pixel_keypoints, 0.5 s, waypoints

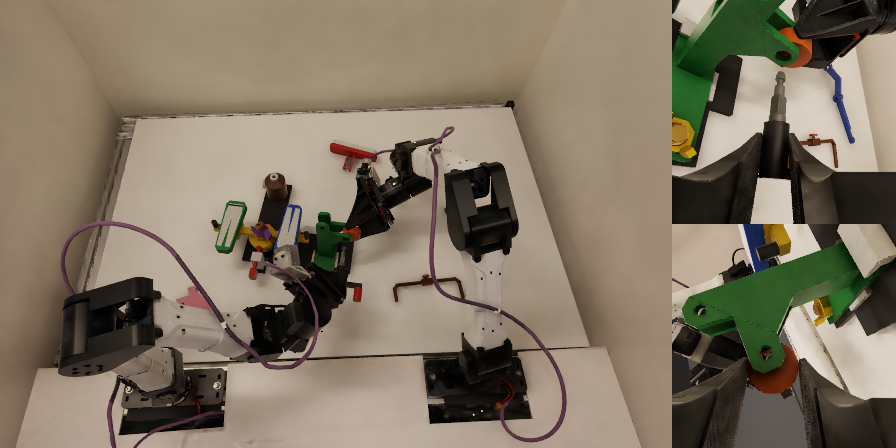R 38 10 952, -88 46 14, 39 50 77, 40. L 4 102 893, 31 -66 68, 71 -31 -63, 21. Camera 945, -1 -51 -86

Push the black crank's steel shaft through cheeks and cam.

R566469500513499505521514495 L481634506507564512498569502
